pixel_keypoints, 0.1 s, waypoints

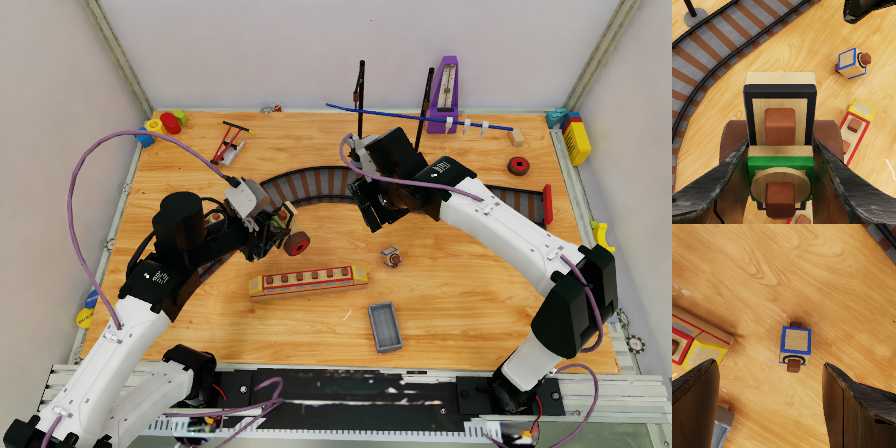R 83 -22 904, -32 1 95, 82 -50 28, 55. L -101 -1 821, 77 -39 51, 61 70 -39, 31. Camera 953, -2 -51 -86

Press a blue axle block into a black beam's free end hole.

R575497515534532509566503516 L388548489454506458442481455
